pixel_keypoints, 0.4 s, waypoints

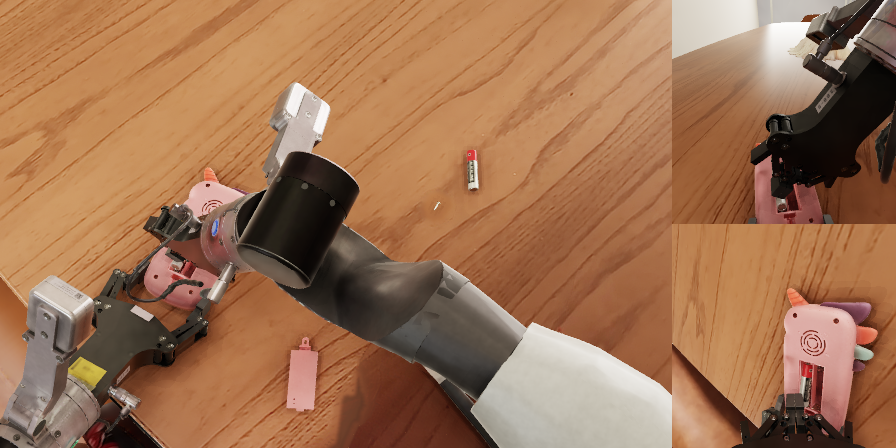R -147 24 860, -47 10 88, 77 54 35, 0. L -159 66 871, 47 -58 66, 86 46 -20, 63. Camera 844, 0 -40 -92

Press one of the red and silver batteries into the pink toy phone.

R392526507336532506354549506 L253736500365630501302576498
